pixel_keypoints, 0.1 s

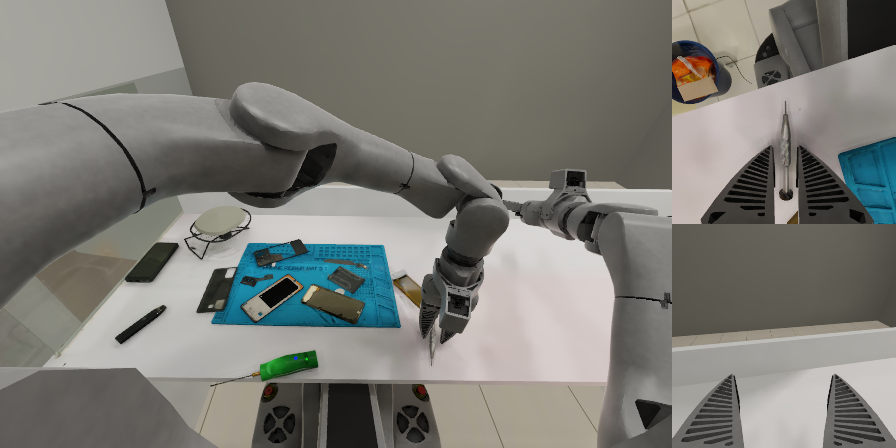R 512 -53 753, 19 -18 97, 98 12 -17, 119. L 222 249 614, 0 81 59, -95 -18 25, 30. Base. Camera 581, 0 -81 -59

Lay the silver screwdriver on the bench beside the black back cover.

R707480500658468500708476501 L610613499591661494604666504 B500500500
